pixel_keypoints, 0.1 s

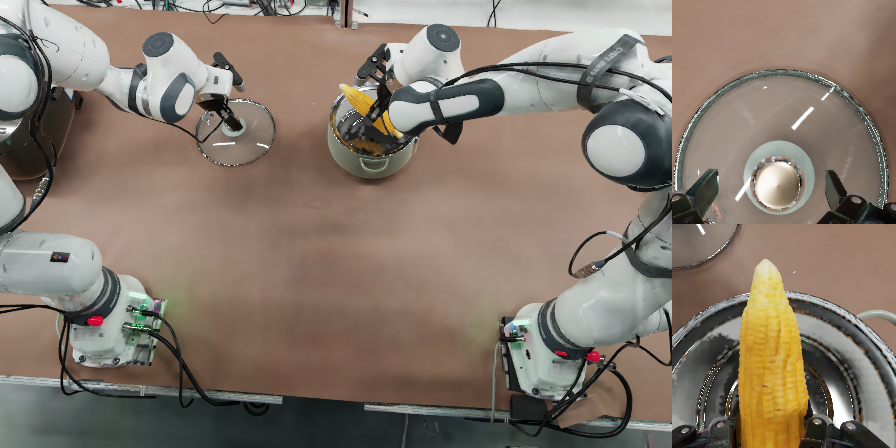R 97 -293 1122, -32 17 93, 55 -77 33, 43. L -300 -303 1204, 21 20 96, 59 75 -29, 86. Camera 1071, 1 -37 -93

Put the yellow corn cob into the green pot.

R557322529535354532539345520 L374309485403359487385325486
